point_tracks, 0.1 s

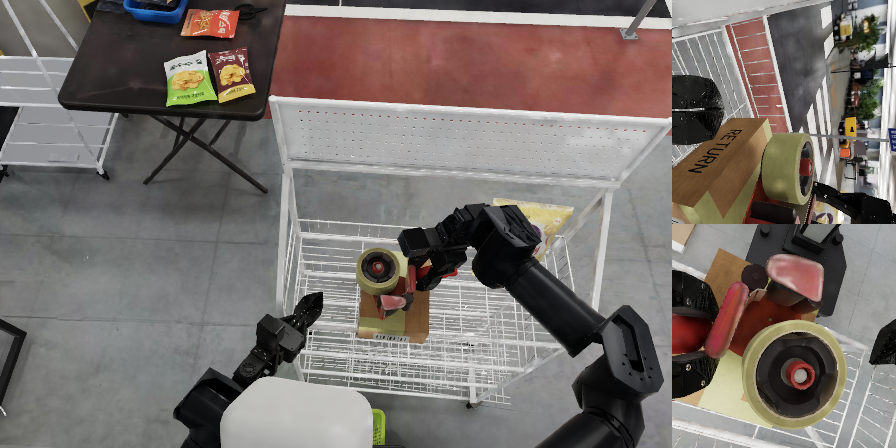R 180 127 1117, -32 53 79, -29 -84 45, 29. L -38 167 1117, 53 -56 64, 83 49 -26, 0. Camera 1218, 0 -47 -88
0: (439.8, 254.4, 1.022)
1: (418.4, 289.4, 1.105)
2: (410.5, 270.1, 1.128)
10: (288.5, 333.5, 1.040)
11: (322.9, 299.2, 1.115)
12: (315.8, 294.6, 1.120)

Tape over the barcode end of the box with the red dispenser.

0: (440.2, 253.0, 1.018)
1: (416.0, 282.1, 1.108)
2: (412.8, 274.2, 1.117)
10: (288.5, 333.5, 1.040)
11: (322.9, 299.2, 1.115)
12: (315.8, 294.5, 1.120)
